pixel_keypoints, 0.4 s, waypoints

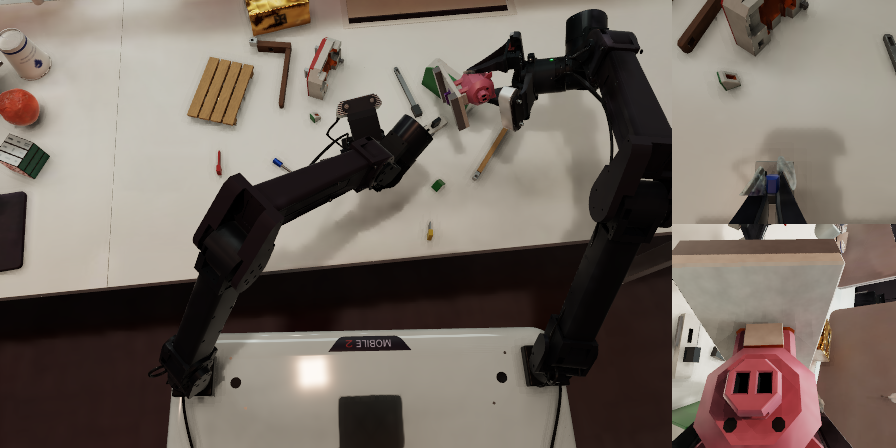R 252 -254 874, -87 -3 49, -36 -65 -67, 48. L 42 -159 941, -20 -41 89, 96 -26 10, 7. Camera 902, -1 -33 -95

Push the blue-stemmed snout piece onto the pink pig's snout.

R714280505644309491642289530 L545429414550386417540383419
